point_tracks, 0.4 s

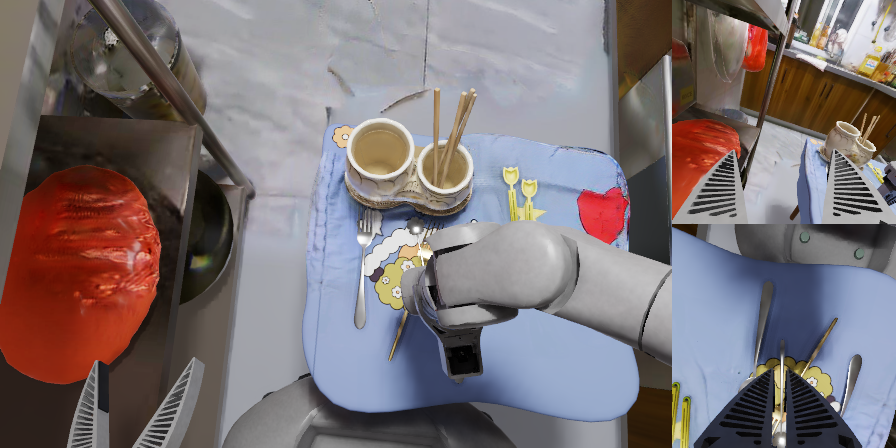R 142 109 812, 8 18 98, -99 15 5, 14. L -211 163 623, 12 -81 57, 93 -11 -35, 119. Camera 857, -7 -22 -97
0: (443.1, 294.1, 0.694)
1: (445.4, 297.2, 0.811)
2: (422.3, 300.6, 0.812)
10: (108.2, 486.6, 0.554)
11: (199.0, 369.0, 0.599)
12: (97.5, 371.1, 0.647)

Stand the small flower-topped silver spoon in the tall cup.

0: (441.7, 293.1, 0.697)
1: (443.4, 296.4, 0.814)
2: (420.8, 299.8, 0.815)
